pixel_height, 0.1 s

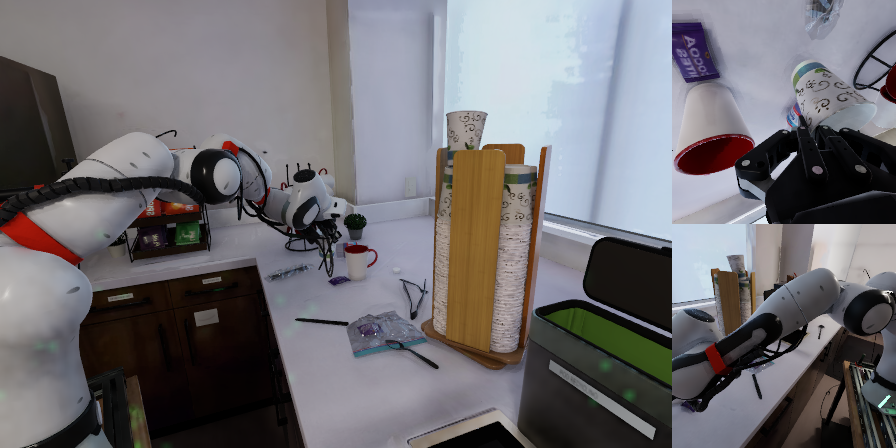R -27 388 1192, 20 79 58, -53 -41 74, 10. Camera 511, -1 27 96, 100 5 0

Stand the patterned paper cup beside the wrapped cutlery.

R332240124499500501501
